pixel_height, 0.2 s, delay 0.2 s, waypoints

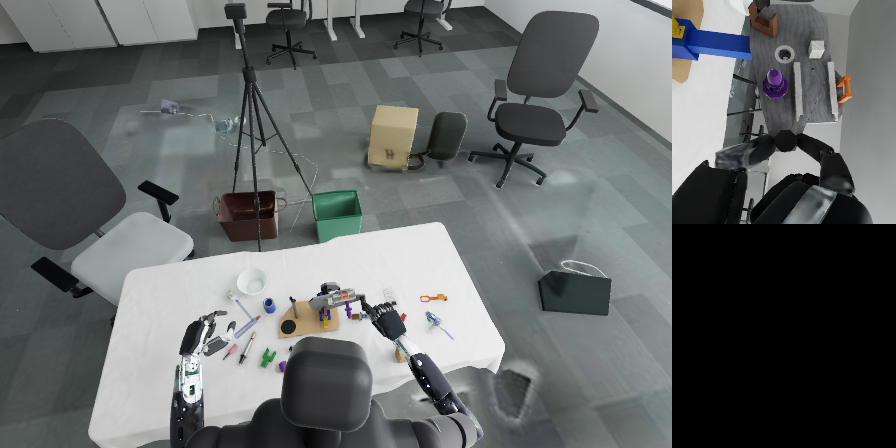R 87 989 466, -62 4 78, -12 -99 -4, 18, tips 17 21 127, 21 70 146, 6 38 86, -11 34 83, -29 33 81. L -326 940 401, 55 40 73, -57 -47 68, 25, tips -34 10 128, -33 68 144, -11 34 84, 6 36 82, 22 39 80. Camera 1186, 0 78 63, 100 0 0

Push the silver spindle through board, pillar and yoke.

R363306193500500500482t500500500i500499500 L228319246499499500508t500501500i500500500
